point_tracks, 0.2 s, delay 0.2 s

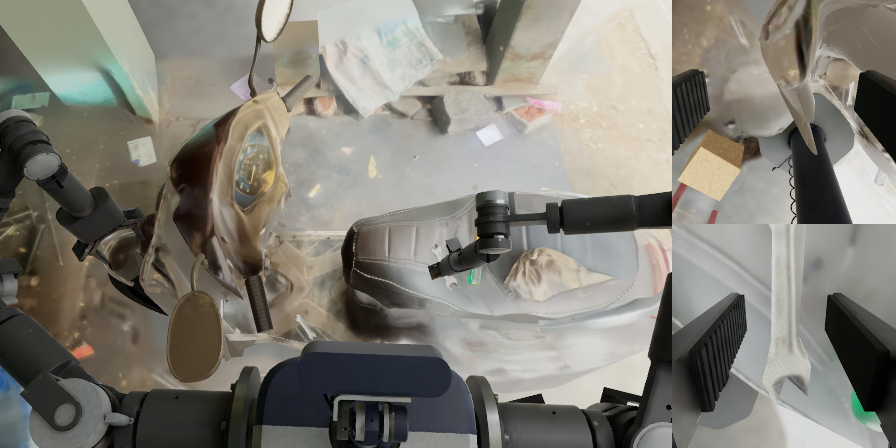R 259 107 1238, -4 21 98, 96 -26 10, 44. L -431 49 1077, 0 42 91, 78 -57 26, 74. Camera 1623, 0 -42 -91
0: (460.7, 262.8, 1.121)
1: (433.9, 273.5, 1.235)
2: (459.6, 266.2, 1.241)
10: (99.6, 223.6, 0.968)
11: (144.1, 235.0, 1.089)
12: (102.9, 261.8, 1.065)

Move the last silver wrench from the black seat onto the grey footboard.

0: (460.6, 262.9, 1.121)
1: (434.8, 273.4, 1.235)
2: (458.8, 266.5, 1.241)
10: (99.7, 223.7, 0.968)
11: (144.2, 235.0, 1.089)
12: (102.9, 261.8, 1.065)
